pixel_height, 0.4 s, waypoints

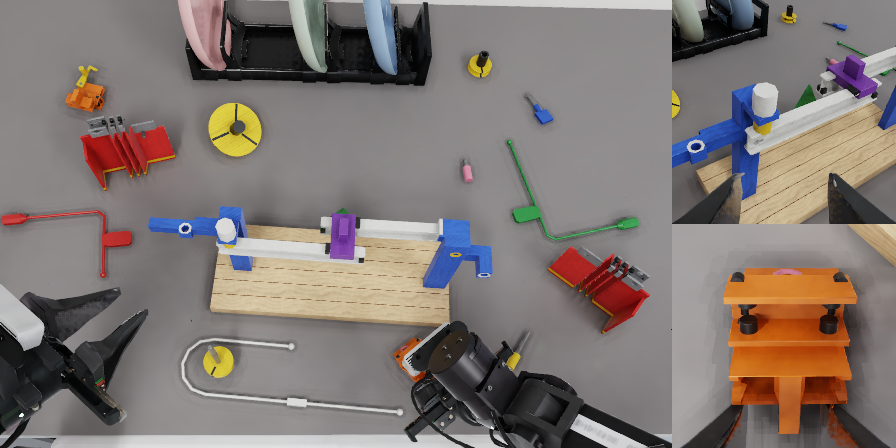R 170 832 153, -24 92 32, 79 0 61, 30. L -180 580 173, 60 38 70, 78 -11 -61, 34. Camera 853, 4 91 42, 100 -4 0

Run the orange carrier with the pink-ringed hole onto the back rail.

R434382021501501501470 L124310274500499500501
